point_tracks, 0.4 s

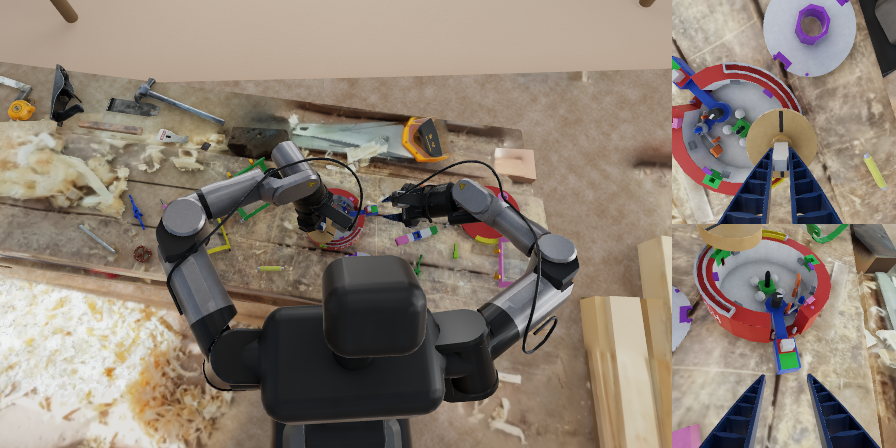R 148 -45 1295, -73 10 68, -1 -99 13, 40. L -40 3 1209, 20 44 87, -50 81 -29, 13. Camera 1271, 1 -30 -95
0: (420.9, 203.4, 1.213)
1: (386.4, 218.8, 1.291)
2: (385.8, 198.9, 1.299)
10: (310.3, 204.0, 1.105)
11: (318.3, 229.8, 1.205)
12: (324.5, 220.1, 1.214)

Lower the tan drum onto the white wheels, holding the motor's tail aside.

0: (420.9, 203.4, 1.213)
1: (386.4, 219.0, 1.291)
2: (385.8, 198.8, 1.299)
10: (322.5, 192.6, 1.132)
11: (333.0, 214.0, 1.237)
12: (335.1, 207.6, 1.243)
